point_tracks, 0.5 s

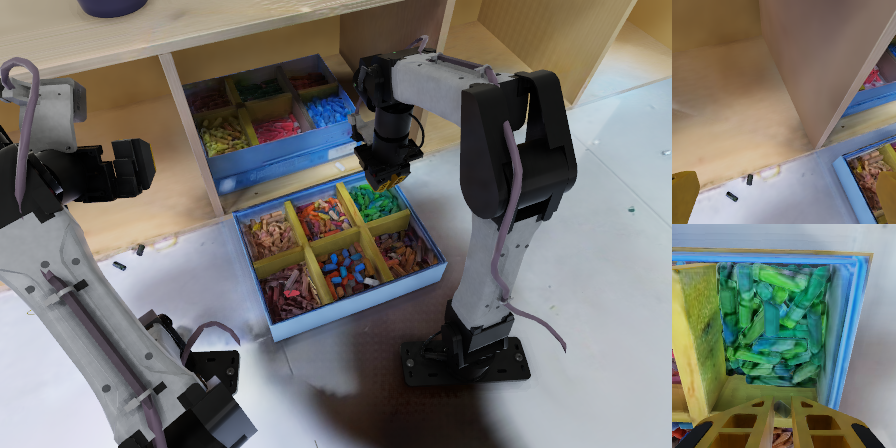R 89 -74 798, 0 57 82, 90 -35 25, 8. L -301 -83 545, -3 -36 93, 100 -7 1, 94. Camera 710, 1 -58 -82
0: (390.9, 136.2, 0.700)
1: (377.2, 186.5, 0.795)
2: (390.4, 181.6, 0.802)
10: (40.5, 184.2, 0.433)
11: (143.6, 155.8, 0.545)
12: (53.5, 161.6, 0.545)

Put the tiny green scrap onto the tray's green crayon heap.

0: (382.3, 160.4, 0.737)
1: (372.4, 205.6, 0.833)
2: (381.8, 202.5, 0.837)
10: (40.6, 184.3, 0.433)
11: (143.6, 155.8, 0.545)
12: (53.5, 161.6, 0.545)
